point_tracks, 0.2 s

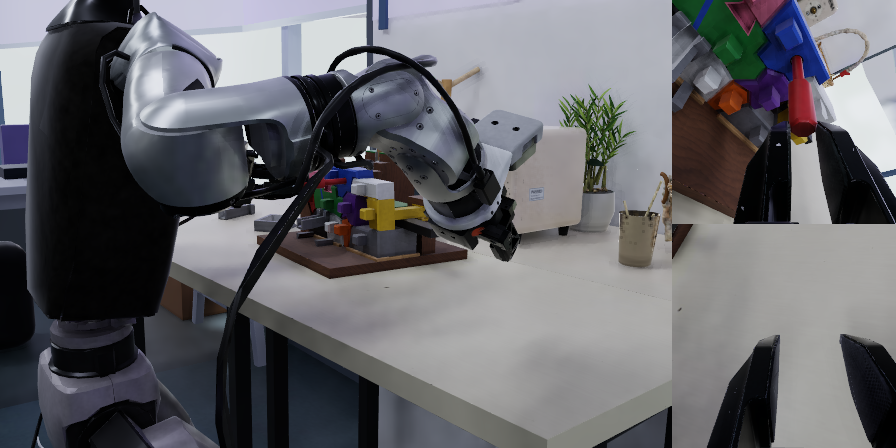R 142 19 635, 42 45 79, 74 34 -58, 33. L -56 -54 949, 95 7 30, 24 -77 -58, 14. Camera 236, 0 -98 -19
0: (453.4, 180.5, 0.540)
1: (465.1, 234.8, 0.651)
2: (515.5, 255.4, 0.620)
10: (208.1, 177.1, 0.913)
11: (298.2, 174.7, 0.939)
12: (293.1, 194.7, 0.959)

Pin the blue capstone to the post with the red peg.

0: (453.2, 180.3, 0.540)
1: (464.8, 234.6, 0.651)
2: (515.5, 255.4, 0.620)
10: (212.8, 176.7, 0.916)
11: (301.3, 178.1, 0.947)
12: (298.3, 189.7, 0.959)
